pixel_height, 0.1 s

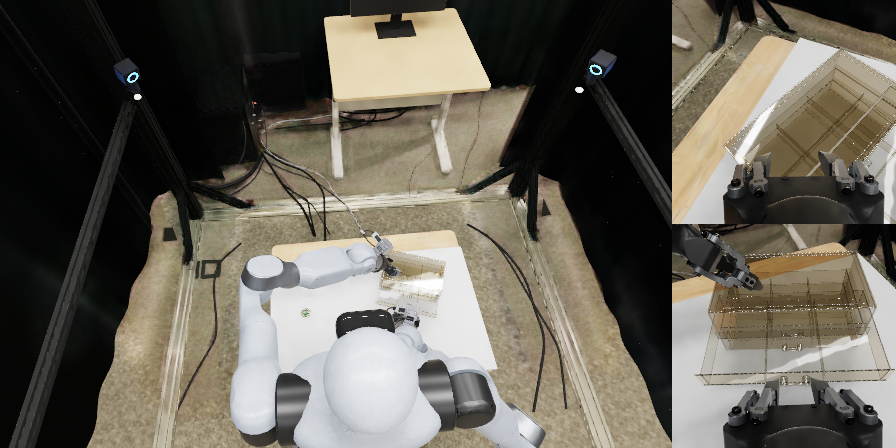R 219 1391 544, 17 76 63, 96 1 -27, 36. L 196 1370 712, 49 81 31, 53 0 -85, 54. Camera 1481, -2 83 55, 100 2 0

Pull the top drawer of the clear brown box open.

R406311090500499500514 L394268116498500502499
